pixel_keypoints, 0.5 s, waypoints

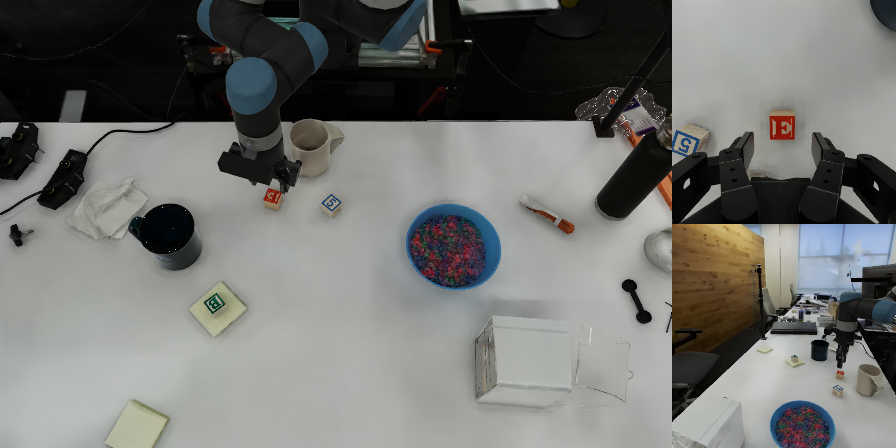R -129 -81 1138, 0 46 89, -95 -28 15, 52. Camera 1060, 0 -45 -89

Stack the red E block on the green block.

R431410548452465544423452543
